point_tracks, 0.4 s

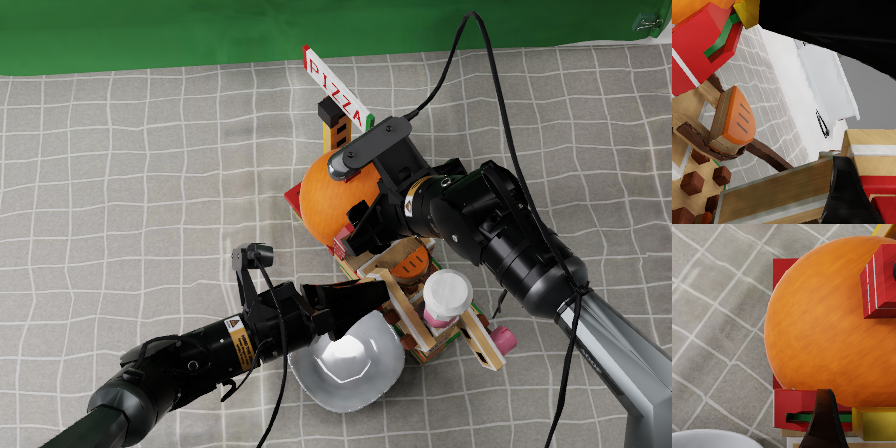R 46 -21 852, -31 -4 95, 79 -57 24, 51. L 33 68 806, 91 -34 26, 27 -2 -96, 31. Camera 929, 0 -38 -92
0: (425.4, 206.7, 0.738)
1: (352.9, 223.6, 0.843)
2: (403.9, 186.3, 0.860)
10: (259.2, 334.5, 0.775)
11: (376.2, 292.3, 0.781)
12: (360.9, 289.4, 0.830)

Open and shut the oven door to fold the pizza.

0: (443.4, 205.6, 0.711)
1: (366.4, 224.9, 0.816)
2: (419.1, 186.2, 0.833)
10: (259.2, 334.8, 0.774)
11: (374.0, 292.1, 0.787)
12: (362.6, 289.9, 0.824)
